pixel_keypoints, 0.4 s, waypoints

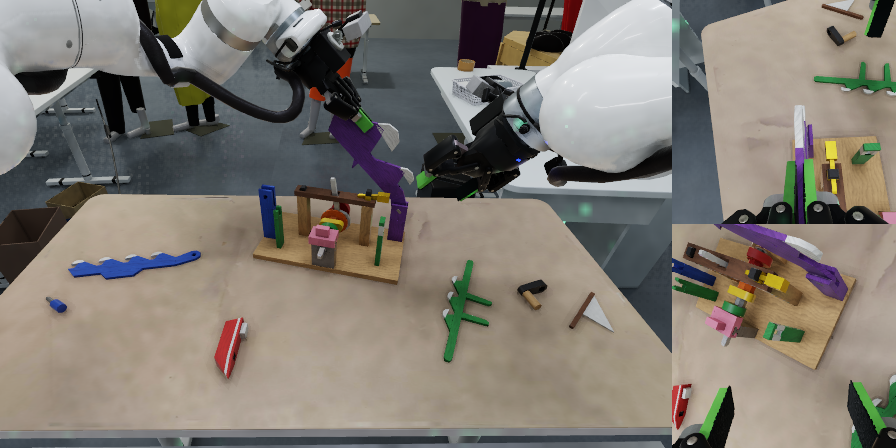R 175 -58 631, -48 42 77, 88 20 43, 84. L 55 -193 713, 68 66 31, -22 60 -77, 7. Camera 557, 2 -79 -61

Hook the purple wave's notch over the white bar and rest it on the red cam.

R660388500580438502624459498 L438349613490388569493381560
